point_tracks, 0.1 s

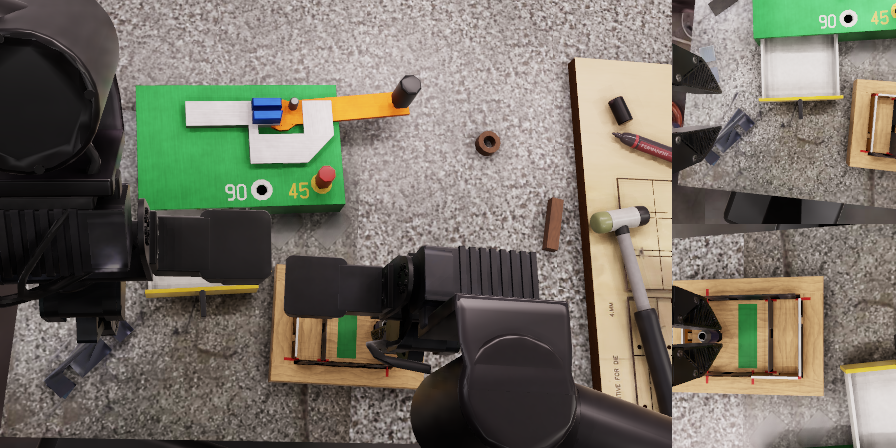R 50 102 841, -17 23 96, 5 -97 24, 12. L -201 59 721, -17 23 96, 4 97 -23, 30. Camera 866, 18 -23 -96
0: (417.7, 308.6, 0.726)
1: (385.4, 340.5, 0.837)
2: (386.4, 308.9, 0.845)
10: (88.0, 267.3, 0.606)
11: (103.2, 320.7, 0.716)
12: (104.5, 263.9, 0.727)

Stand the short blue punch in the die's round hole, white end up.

0: (416.9, 309.6, 0.727)
1: (384.8, 335.5, 0.840)
2: (385.5, 315.8, 0.845)
10: (88.2, 267.2, 0.606)
11: (103.2, 321.2, 0.716)
12: (104.6, 263.4, 0.727)
